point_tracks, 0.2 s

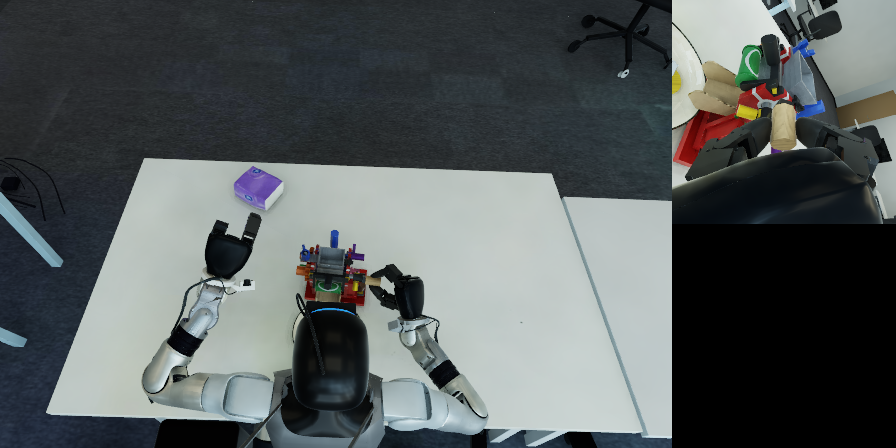R 90 132 973, -82 -31 49, 8 -90 -44, 18, tips -14 72 128, -14 99 126, -50 43 60. L -190 11 883, 12 -51 85, 58 -66 -48, 69, tips 13 42 126, 14 121 134, 45 40 55. Camera 1053, 3 -56 -83
0: (421.0, 300.0, 0.914)
1: (373.4, 286.5, 0.981)
2: (375.3, 273.0, 0.965)
3: (-0.014, 0.072, 0.128)
4: (-0.014, 0.099, 0.126)
5: (-0.050, 0.043, 0.060)
10: (227.9, 262.1, 0.780)
11: (257.2, 215.2, 0.861)
12: (237.5, 242.3, 0.904)
13: (0.013, 0.042, 0.126)
14: (0.014, 0.121, 0.134)
15: (0.045, 0.040, 0.055)

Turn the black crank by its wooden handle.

0: (421.9, 292.9, 0.919)
1: (374.9, 276.9, 0.982)
2: (376.0, 269.8, 0.974)
10: (228.0, 262.1, 0.780)
11: (258.1, 214.0, 0.860)
12: (236.8, 243.4, 0.905)
13: (0.013, 0.043, 0.126)
